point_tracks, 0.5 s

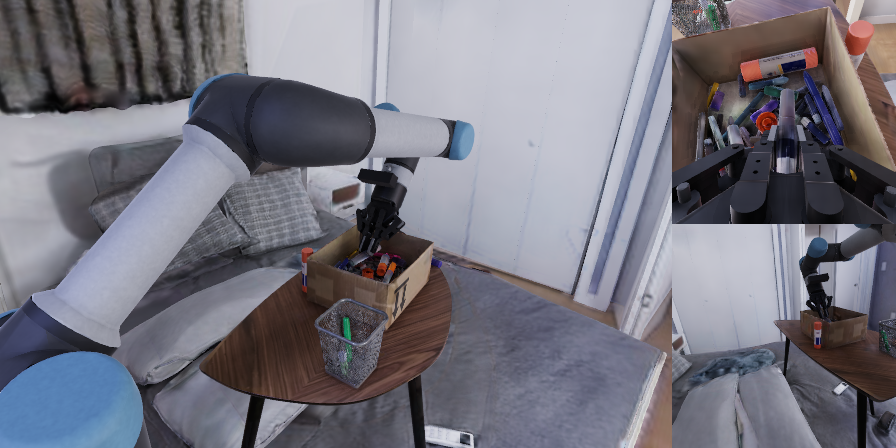R 76 50 961, -37 92 -14, -74 -20 64, 15. Camera 544, 1 -91 -42
0: (387.2, 198.5, 0.978)
1: (374.7, 247.4, 0.950)
2: (362.9, 243.9, 0.972)

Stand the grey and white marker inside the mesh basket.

0: (399.3, 181.3, 0.871)
1: (390.6, 237.9, 0.877)
2: (383.9, 235.7, 0.892)
